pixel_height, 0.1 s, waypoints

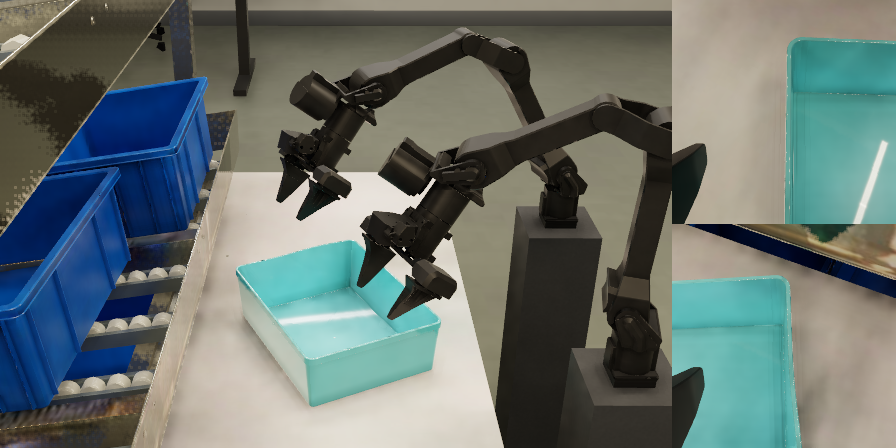R -76 654 1350, -54 78 -32, -43 7 90, 86. L 62 668 1077, -56 79 -25, -45 -5 89, 86. Camera 838, 0 46 89, 100 0 0

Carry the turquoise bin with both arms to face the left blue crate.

R290212176500497499500 L379296169500499500500
